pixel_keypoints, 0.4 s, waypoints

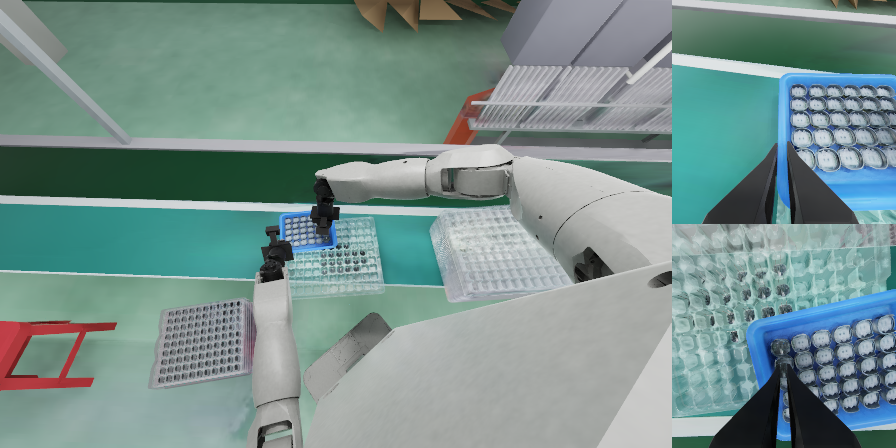R -40 22 908, -2 72 69, -100 -6 4, 8. L -210 69 903, -9 -40 91, 99 -12 4, 11. Base. Head -38 63. Camera 900, -1 -45 -90

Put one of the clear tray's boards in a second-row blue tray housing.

R489474504491511504487510504 L441552500448526500442528500 B500500500
